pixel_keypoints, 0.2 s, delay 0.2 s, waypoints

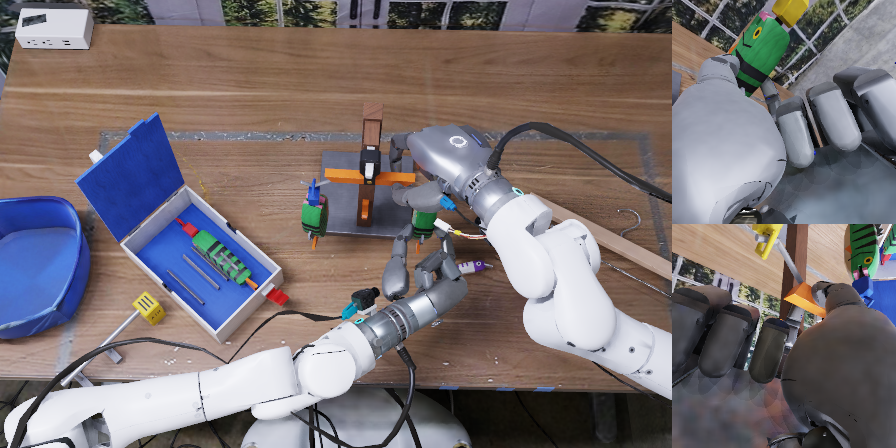R 81 -62 996, -29 25 92, -5 96 -27, 10, tips -67 -152 222, -66 -169 224, -35 -148 128, -15 -150 123, 1 -156 118. L 133 7 1094, -1 -96 27, 100 -1 -1, 27, tips -57 152 220, -57 188 220, -27 155 120, -5 155 118, 13 161 109. Camera 1195, 0 -40 -92

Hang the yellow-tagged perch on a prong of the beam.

R594389500559423498558444501t500500500 L584626508586510508574510508t500500500r500500500
